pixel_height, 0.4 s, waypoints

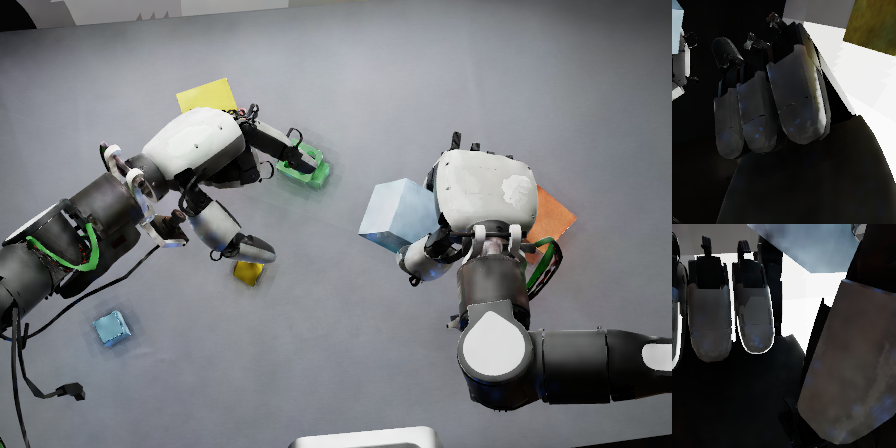R 90 835 230, -69 69 24, -33 0 -94, 55, tips 38 114 70, 42 33 77, 26 76 4, 40 74 -8, 53 73 -26. L -55 833 248, 92 7 -37, 38 -1 93, 82, tips 32 -128 73, 33 -21 78, 20 -73 12, 33 -72 -2, 47 -71 -15. Camera 974, 0 96 26, 100 0 0

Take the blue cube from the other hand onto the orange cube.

R523211133485501459483 L234230124525520527499t500501500i500500500
